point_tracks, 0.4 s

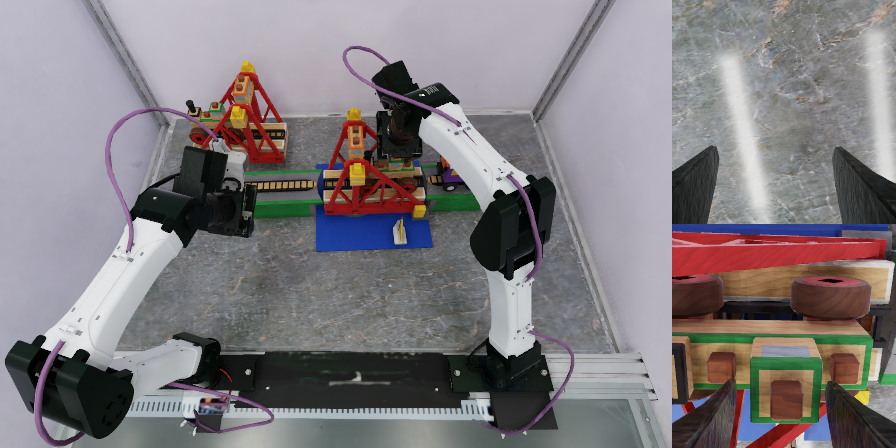R 136 -155 857, 2 -1 100, 100 -3 -2, 43. L -204 -2 776, 14 -8 99, 98 15 -12, 54. Camera 850, -3 -49 -87
0: (403.3, 146.4, 0.738)
1: (381.2, 157.2, 0.858)
2: (408.5, 156.3, 0.857)
10: (211.5, 228.8, 0.657)
11: (255.4, 225.9, 0.771)
12: (221.7, 220.6, 0.781)

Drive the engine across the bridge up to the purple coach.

0: (403.1, 146.7, 0.741)
1: (381.1, 157.3, 0.862)
2: (408.0, 156.4, 0.861)
10: (211.5, 228.7, 0.657)
11: (255.6, 225.8, 0.771)
12: (221.5, 220.5, 0.780)
